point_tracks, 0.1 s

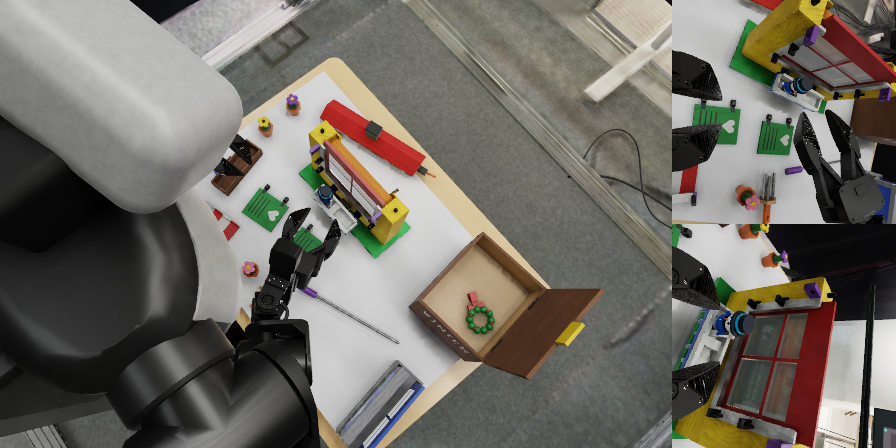R -30 -15 1050, 37 -68 63, 91 39 -11, 53. L -187 -116 1030, 55 50 67, -49 84 -22, 22. Camera 1142, 0 -25 -97
0: (296.8, 259.1, 0.974)
1: (305.1, 209.9, 1.054)
2: (337.5, 223.9, 1.046)
10: (199.6, 129.5, 0.950)
11: (237.5, 175.0, 1.025)
12: (248.6, 157.9, 1.035)

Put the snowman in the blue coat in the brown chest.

0: (292.4, 258.3, 0.980)
1: (301.3, 209.2, 1.060)
2: (333.4, 223.2, 1.051)
10: (199.5, 129.6, 0.950)
11: (237.6, 174.9, 1.026)
12: (248.5, 158.0, 1.034)
